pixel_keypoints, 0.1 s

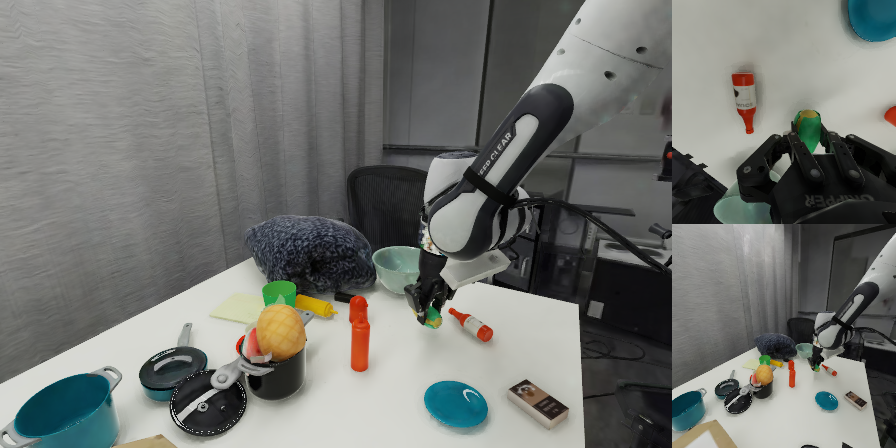R 195 192 768, -2 90 44, -87 20 -45, 34. Camera 487, -1 -95 -32

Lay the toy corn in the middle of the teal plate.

R602560490598630481590635501
